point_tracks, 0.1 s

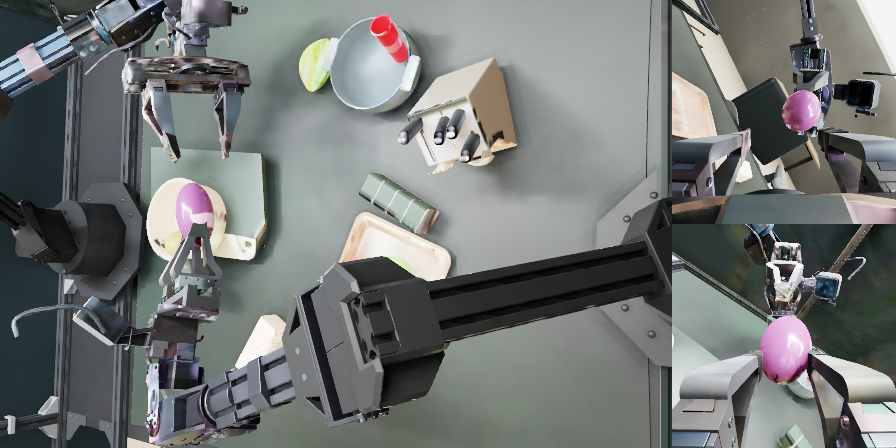R -160 5 729, 4 -95 30, 43 -26 -87, 32. L -161 -88 758, 21 96 -20, -86 8 -51, 54. Camera 746, -55 -5 -84
0: (184.0, 333.2, 0.693)
1: (190.9, 233.5, 0.751)
2: (201.7, 222.2, 0.707)
10: (185.3, 58.9, 0.782)
11: (170.5, 150.8, 0.739)
12: (230.4, 149.6, 0.777)

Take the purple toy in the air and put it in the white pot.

0: (184.1, 333.3, 0.693)
1: (191.3, 233.0, 0.749)
2: (201.2, 222.8, 0.709)
10: (173.8, 63.3, 0.765)
11: (157.1, 158.4, 0.725)
12: (220.3, 155.8, 0.760)
